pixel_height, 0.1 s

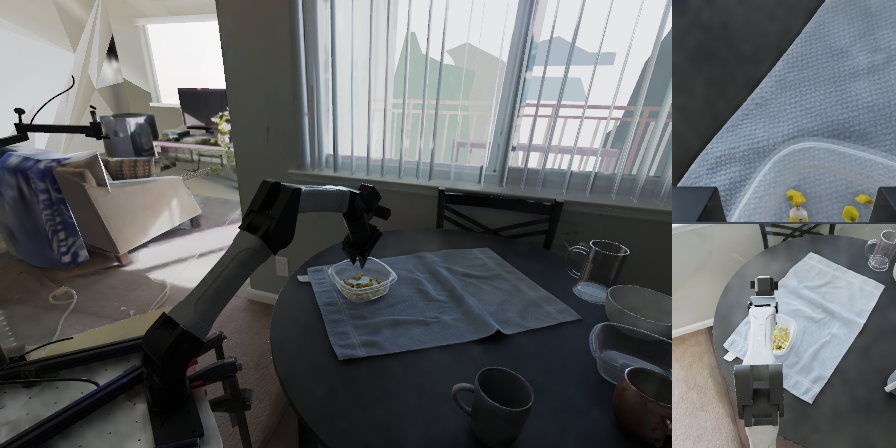R 67 523 901, 24 85 46, 79 11 -60, 28. Camera 587, 0 40 92, 100 0 0

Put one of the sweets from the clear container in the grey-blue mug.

R360266051500503500500
